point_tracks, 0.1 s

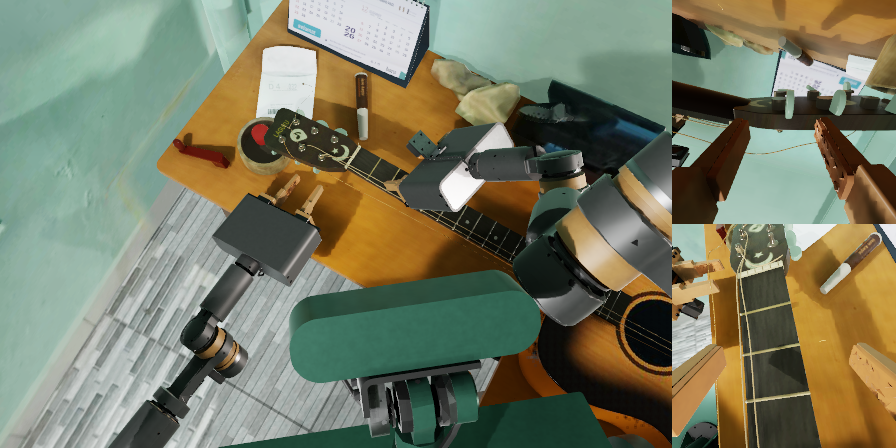R 107 -81 1012, -54 -4 84, 65 -65 39, 68. L -48 -57 1067, 54 -77 34, -82 -39 42, 37. Camera 1089, 0 -29 -96
0: (463.7, 166.8, 0.911)
1: (389.4, 188.0, 0.995)
2: (425.3, 151.7, 1.029)
10: (261.1, 247.1, 1.026)
11: (291.1, 181.2, 1.079)
12: (319.8, 194.6, 1.055)

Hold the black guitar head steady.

0: (460.4, 179.2, 0.914)
1: (390.3, 200.2, 1.004)
2: (421.7, 157.0, 1.029)
10: (258.9, 245.9, 1.028)
11: (288.8, 179.9, 1.079)
12: (317.0, 193.9, 1.060)
